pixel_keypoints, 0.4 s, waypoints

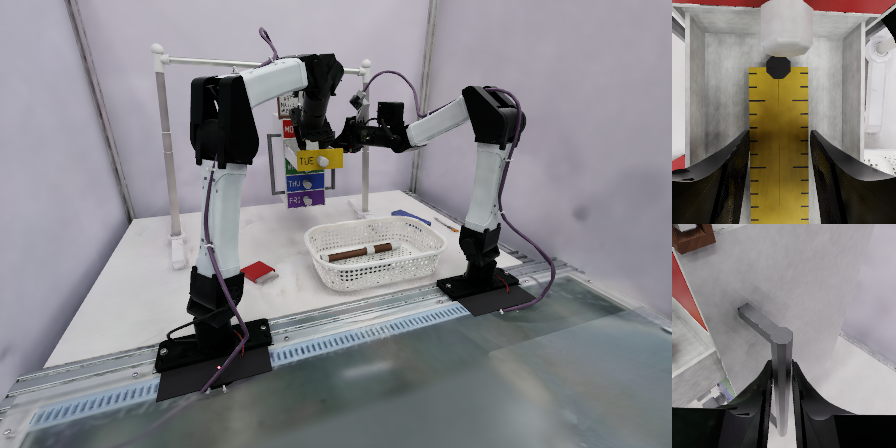R -9 -249 983, -89 -19 40, 45 -36 82, 12. L -68 -203 862, -20 28 94, 94 -22 26, 43. Camera 456, 0 -91 -40

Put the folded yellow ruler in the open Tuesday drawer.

R533387499496383504498382494 L480358501478390496471392510
